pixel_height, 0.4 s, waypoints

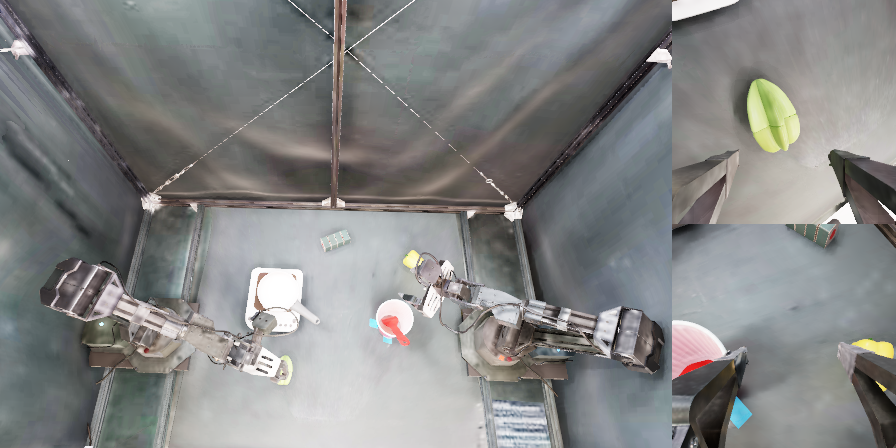R 223 1106 352, -65 66 38, 49 -2 87, 68. L -134 1150 126, 44 89 -10, 83 -44 -33, 69. Camera 1234, 2 90 43, 100 -2 0

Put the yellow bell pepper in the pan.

R428262096471517460500 L274371083
